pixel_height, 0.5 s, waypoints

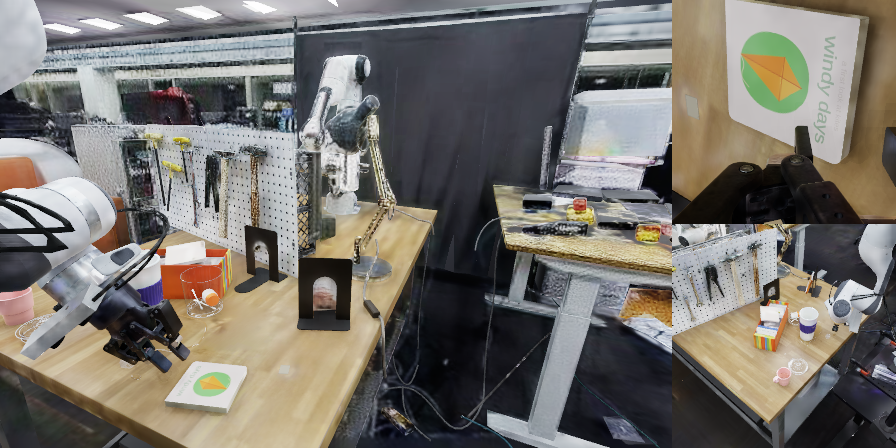R -269 398 474, 62 78 2, -78 62 5, 43. Camera 438, 1 30 95, 100 -3 0

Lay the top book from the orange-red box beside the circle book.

R161277184499495497499
